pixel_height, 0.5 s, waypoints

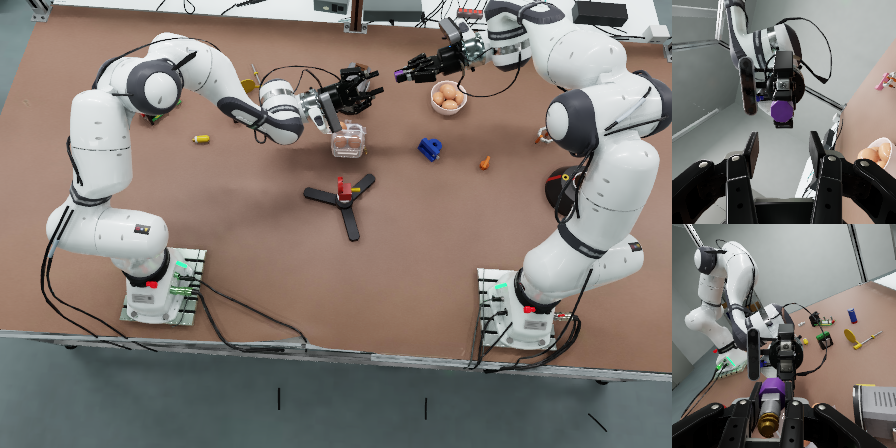R 192 997 831, -95 24 -20, -7 44 89, 27. L 131 1021 829, 94 -28 20, 34 86 -37, 50. Camera 1276, 1 93 36, 100 -1 0

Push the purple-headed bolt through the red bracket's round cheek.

R400076279500500500473 L381083262497500504499
